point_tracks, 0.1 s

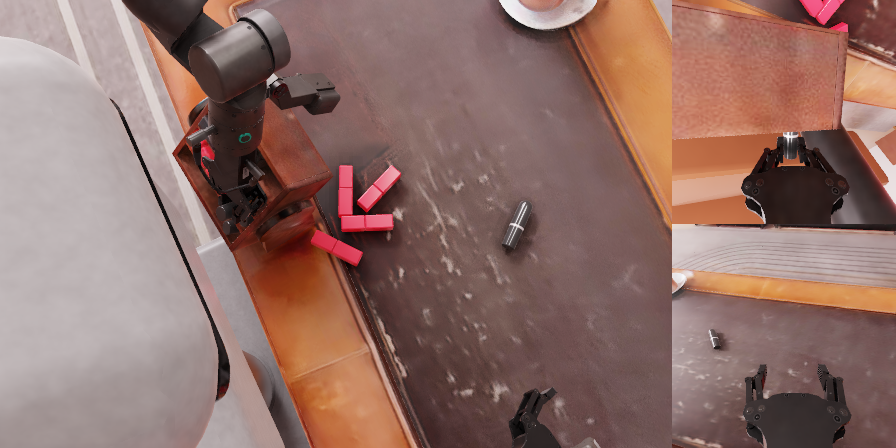R 267 232 940, 68 -34 65, 56 82 -15, 72. L -124 -20 980, -13 53 84, 64 69 -34, 19. Camera 1124, 0 -20 -98
0: (511.6, 481.8, 0.861)
1: (543.3, 391.1, 0.947)
2: (591.4, 459.2, 0.933)
10: (236.0, 146.6, 0.880)
11: (243.0, 218.6, 0.974)
12: (223.4, 196.5, 0.987)

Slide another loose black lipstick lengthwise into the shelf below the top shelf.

10: (246.7, 144.3, 0.889)
11: (248.3, 210.6, 0.986)
12: (238.4, 199.5, 0.992)
